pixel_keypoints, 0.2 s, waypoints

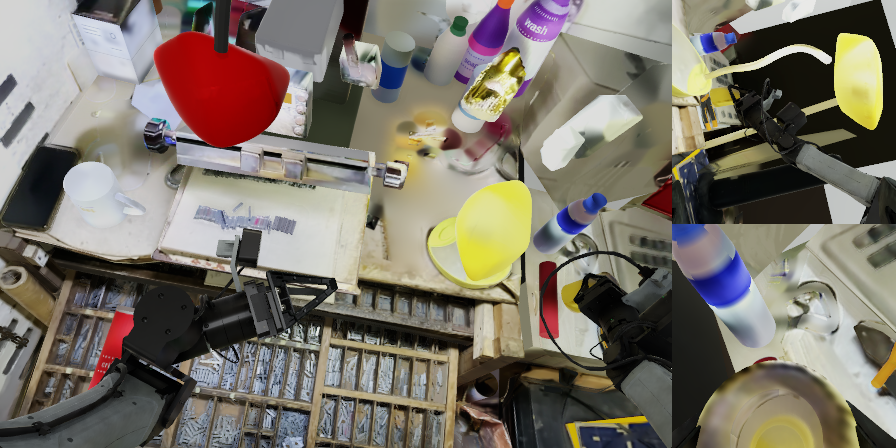R 480 117 801, 24 -39 89, 79 61 6, 57. L -21 86 561, 93 -26 25, 17 -28 -94, 95. Camera 732, 13 -48 -87

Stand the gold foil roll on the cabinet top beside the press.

R788671430748581432774616442 L390641505491588500478606507
